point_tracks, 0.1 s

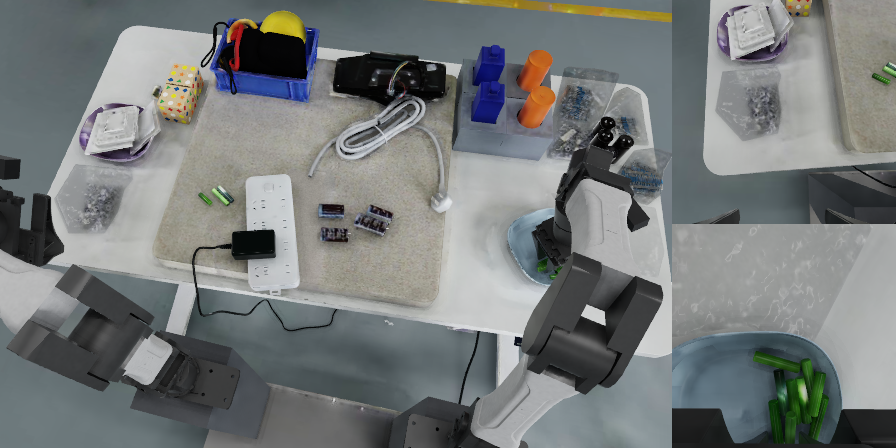R 381 70 910, 33 44 84, 30 79 -53, 26. L -456 32 757, 14 -15 98, 97 20 -11, 73. Camera 873, 0 -42 -91
0: (547.1, 234.8, 0.809)
1: (538.9, 251.9, 0.922)
2: (552.3, 273.0, 0.897)
10: (-33.2, 262.6, 0.640)
11: (63.3, 251.3, 0.752)
12: (7.3, 238.6, 0.762)

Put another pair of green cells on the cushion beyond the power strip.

0: (546.9, 234.9, 0.810)
1: (542.5, 257.8, 0.916)
2: (548.3, 267.0, 0.905)
10: (-33.1, 262.5, 0.640)
11: (63.4, 251.3, 0.752)
12: (7.5, 238.6, 0.763)
